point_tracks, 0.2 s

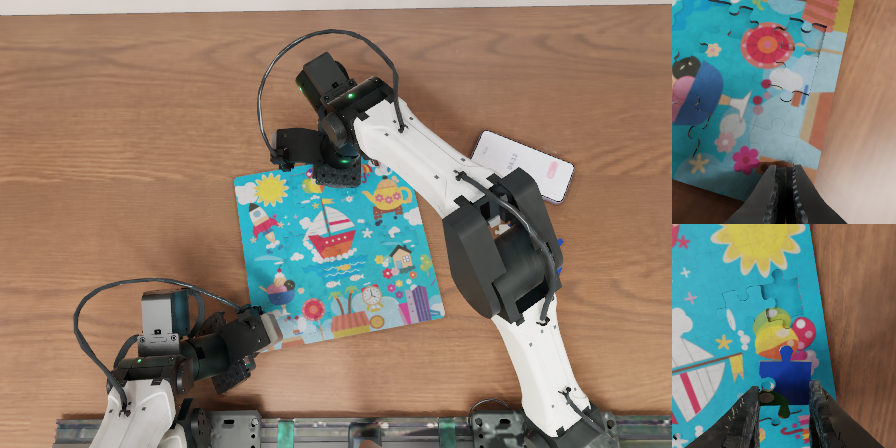R -15 -88 905, -21 22 95, 3 -97 23, 26. L -114 180 860, 60 -2 80, 44 85 -31, 0. Camera 890, -2 -33 -95
0: (343.6, 142.7, 0.791)
1: (326.5, 183.0, 0.900)
2: (327.4, 156.1, 0.910)
10: (199.5, 358.1, 0.764)
11: (264.5, 347.3, 0.857)
12: (259.4, 335.4, 0.863)

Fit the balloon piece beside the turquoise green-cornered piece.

0: (325.4, 143.9, 0.810)
1: (312.4, 184.0, 0.919)
2: (310.7, 160.2, 0.929)
10: (199.4, 362.5, 0.767)
11: (261.7, 353.3, 0.863)
12: (256.6, 341.6, 0.869)
